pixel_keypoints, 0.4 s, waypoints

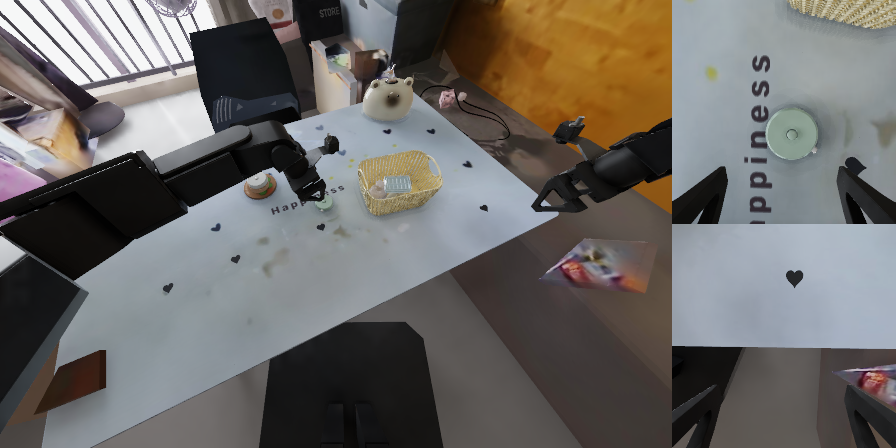R 430 -50 420, -5 36 93, 91 -38 19, 81. L -55 -94 550, 33 33 88, 43 78 -45, 72. Base. Camera 502, -2 -50 -87

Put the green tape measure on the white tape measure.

R800404500697477498736448501 L465419540494478531479437534 B500500500
